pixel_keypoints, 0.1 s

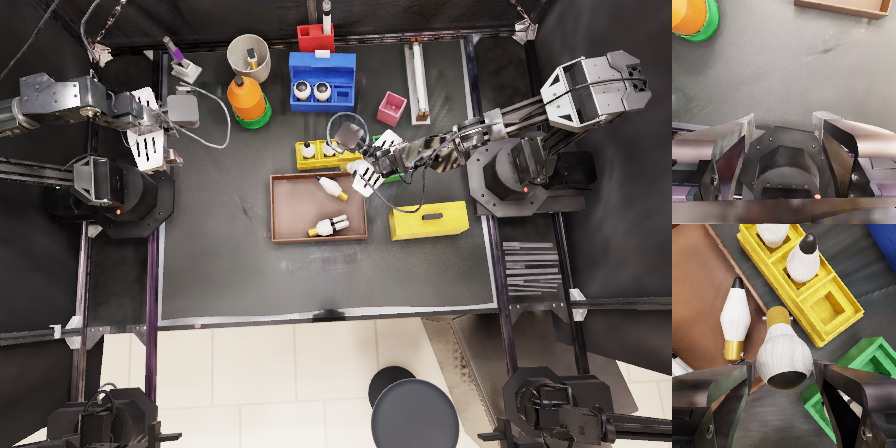R 60 -130 959, -33 -4 94, 52 -84 14, 43. L -320 -151 810, 15 15 98, 21 96 -18, 47. Camera 1020, 0 -19 -98

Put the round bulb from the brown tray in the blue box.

R544381488526402497529390490 L304352500343409501339367499
